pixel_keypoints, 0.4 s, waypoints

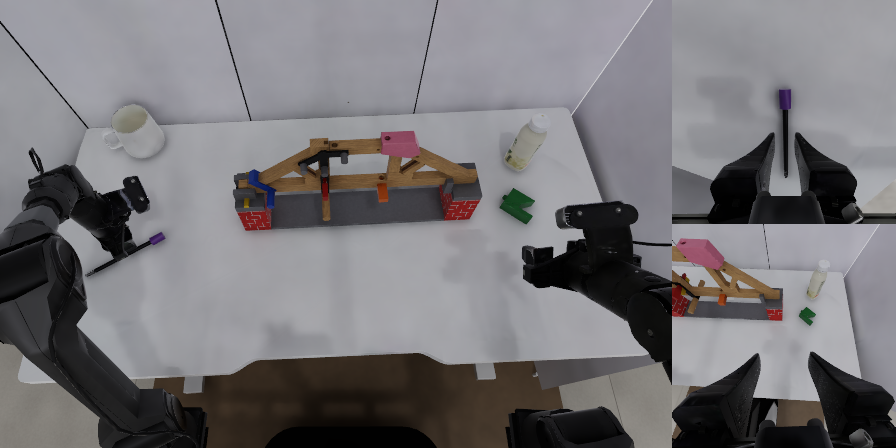R 309 40 615, -7 -22 97, 99 -11 5, 60. L -421 33 863, 4 42 91, 51 77 -38, 25. Camera 834, -2 -44 -90

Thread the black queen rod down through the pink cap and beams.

R771584500 L270499542304546538298525535
